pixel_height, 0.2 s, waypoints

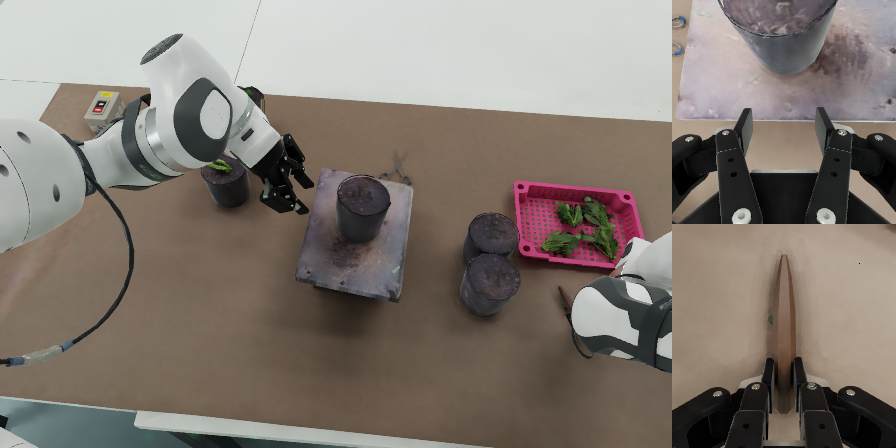R 450 847 330, -2 99 10, 97 -1 26, 17. L -61 693 512, 49 87 -7, -14 0 -99, 56. Camera 864, -1 84 55, 100 1 0

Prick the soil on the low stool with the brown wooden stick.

R583325017500500500533 L305197171500500500501
